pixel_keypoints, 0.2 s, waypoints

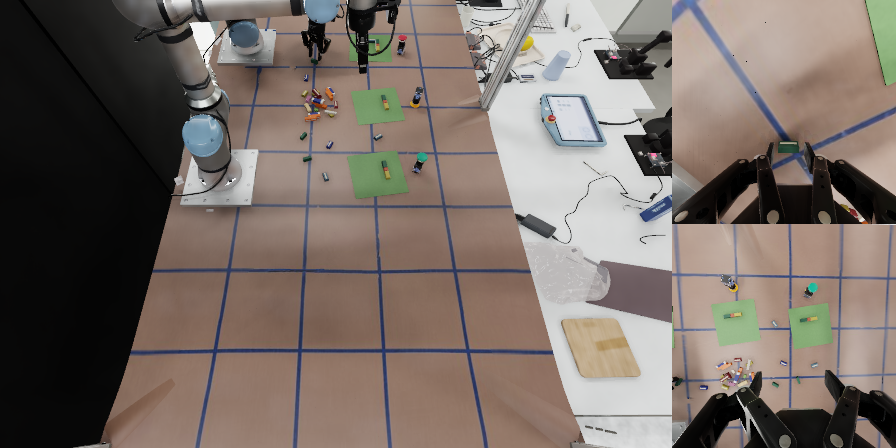R 78 -474 1014, 8 51 86, 0 86 -51, 87. L -93 -751 1536, -9 59 80, 85 47 -25, 46. Camera 1033, 0 -47 -88

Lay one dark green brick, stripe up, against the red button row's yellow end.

R525200500 L481212506485256507474250505
